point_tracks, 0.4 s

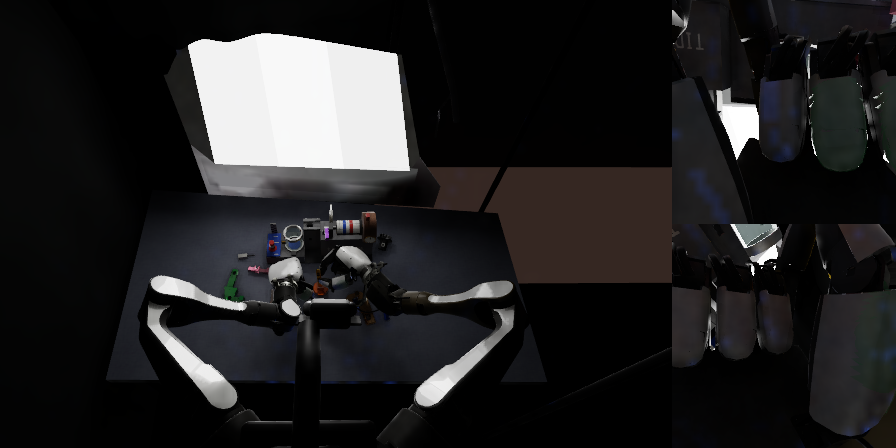R -42 152 1165, -97 25 7, 19 84 -50, 7, tips 30 89 67, 32 55 71, 19 75 5, 35 73 -7, 50 72 -24. L -90 187 1218, 68 7 73, -47 -72 51, 23, tips 38 -103 66, 38 -54 68, 19 -76 8, 34 -73 -5, 46 -74 -24. Camera 1137, 2 -57 -82
0: (362.3, 267.0, 1.157)
1: (320.6, 273.1, 1.172)
2: (322.2, 281.8, 1.159)
3: (0.030, 0.089, 0.067)
4: (0.032, 0.055, 0.071)
5: (0.019, 0.075, 0.005)
6: (0.035, 0.073, -0.007)
7: (0.050, 0.072, -0.024)
10: (273.6, 288.7, 1.131)
11: (302.5, 281.2, 1.229)
12: (308.8, 292.7, 1.207)
13: (0.038, -0.103, 0.066)
14: (0.038, -0.054, 0.068)
15: (0.019, -0.076, 0.008)
16: (0.034, -0.073, -0.005)
17: (0.046, -0.074, -0.024)

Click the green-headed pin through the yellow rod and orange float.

0: (363.1, 267.8, 1.160)
1: (322.0, 275.5, 1.175)
2: (323.2, 281.9, 1.165)
4: (0.032, 0.055, 0.072)
10: (263.0, 277.1, 1.139)
11: (296.2, 276.0, 1.229)
12: (299.0, 291.8, 1.199)
13: (0.038, -0.104, 0.066)
14: (0.038, -0.053, 0.068)
